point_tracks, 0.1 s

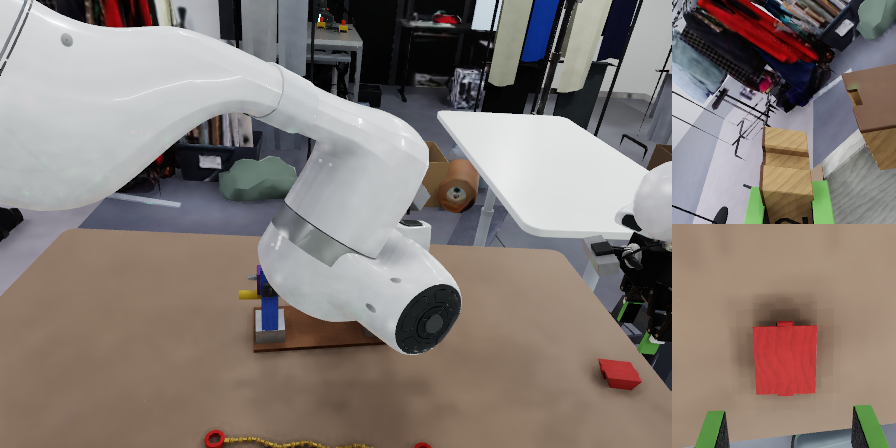R 478 173 752, -6 87 50, 9 -49 87, 64. L -37 -29 701, -34 -31 89, 62 63 46, 24. Camera 593, 6 -87 -49
0: (667.9, 271.2, 0.693)
1: (649.6, 352.0, 0.716)
2: (625.0, 315.2, 0.789)
10: (338.8, 230.7, 0.594)
11: (320.6, 214.0, 0.711)
12: (301.6, 194.8, 0.691)

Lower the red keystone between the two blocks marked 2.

0: (664.9, 276.8, 0.698)
1: (646.7, 356.7, 0.721)
2: (622.5, 319.9, 0.794)
10: (338.7, 232.2, 0.595)
11: (315.6, 210.1, 0.706)
12: (306.8, 201.3, 0.697)
